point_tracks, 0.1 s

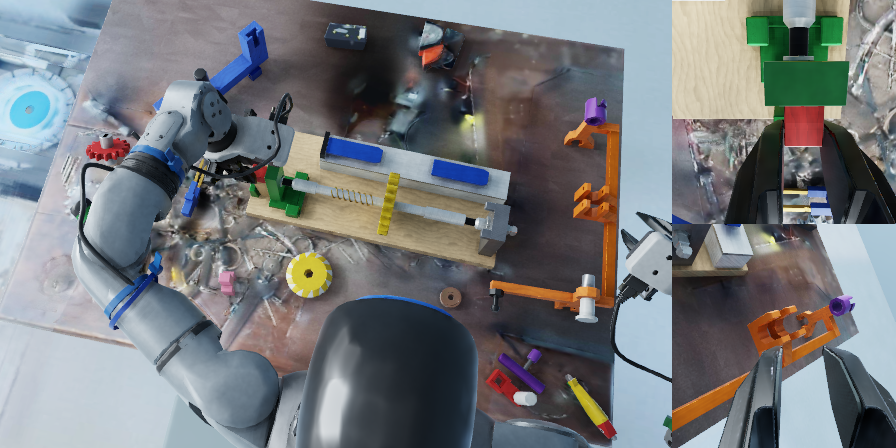R 354 4 737, -32 -59 74, 49 -77 -40, 23. L -111 -70 845, 29 36 88, -22 93 -31, 18. Camera 859, 0 -31 -95
0: (714.7, 295.6, 0.648)
1: (624.1, 241.1, 0.746)
2: (648.9, 213.1, 0.729)
10: (212.4, 127.7, 0.739)
11: (250.1, 184.8, 0.839)
12: (257.4, 159.6, 0.851)

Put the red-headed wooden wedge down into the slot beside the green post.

0: (714.8, 295.5, 0.648)
1: (624.2, 241.0, 0.746)
2: (648.8, 213.1, 0.729)
10: (213.0, 128.5, 0.740)
11: (250.8, 180.9, 0.843)
12: (255.6, 164.4, 0.851)
